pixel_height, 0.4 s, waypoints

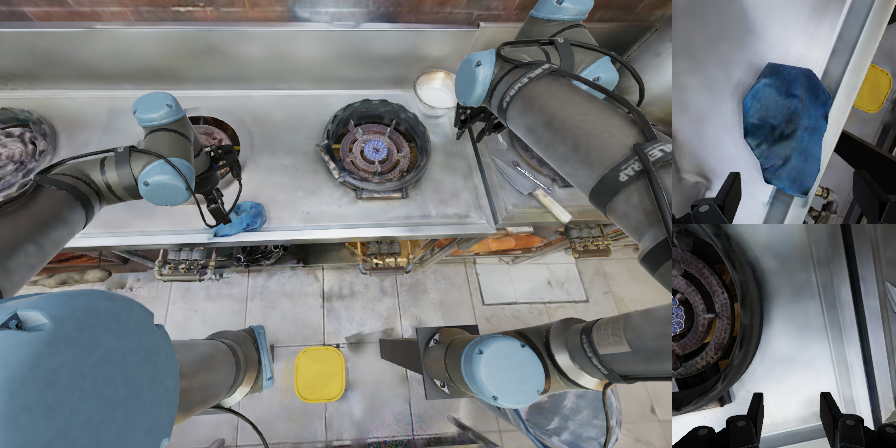R 364 572 481, 0 100 0, 99 0 -17, 47. L -276 678 310, 7 99 -15, 42 -17 -89, 87. Camera 768, 3 93 37, 100 -3 0

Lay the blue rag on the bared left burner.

R469136196500500500501 L232218038500501500501
